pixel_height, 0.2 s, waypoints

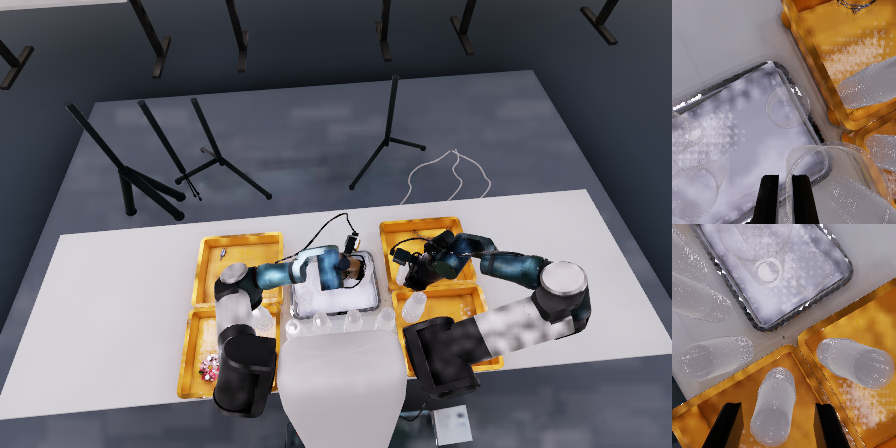R 215 1053 440, -33 93 14, 45 3 89, 48. L 31 1100 499, 29 87 39, 92 -14 -36, 8. Camera 1334, -2 85 52, 100 2 0

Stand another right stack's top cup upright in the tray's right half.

R414281272502497497501 L354268227502501504497
